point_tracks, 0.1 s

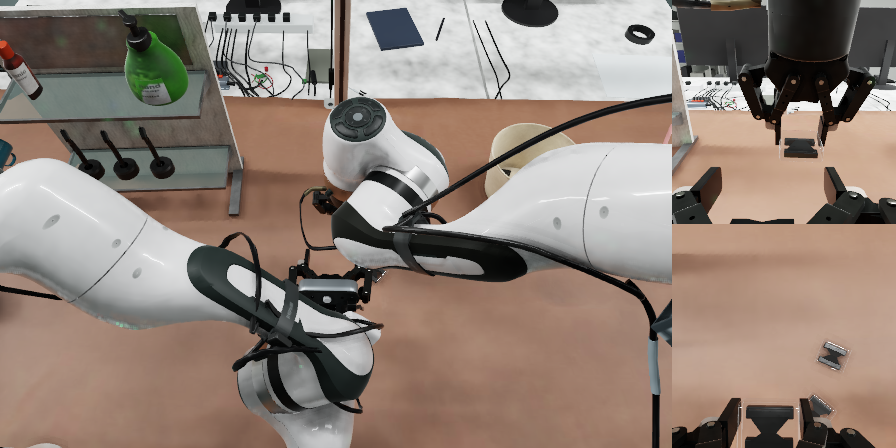R 26 -17 850, -1 31 95, 100 4 -1, 52. L -7 52 791, 5 -71 70, 100 3 -4, 87. Camera 887, 1 -53 -85
0: (351.4, 192.9, 0.736)
1: (331.1, 214.7, 0.851)
2: (366.7, 216.2, 0.850)
10: (328.6, 305.8, 0.707)
11: (360.9, 252.5, 0.789)
12: (304.1, 250.8, 0.793)

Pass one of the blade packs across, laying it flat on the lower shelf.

0: (351.9, 193.8, 0.727)
1: (342.5, 216.0, 0.841)
2: (358.3, 217.1, 0.840)
10: (338.1, 305.7, 0.702)
11: (371.4, 252.7, 0.783)
12: (314.6, 248.3, 0.787)
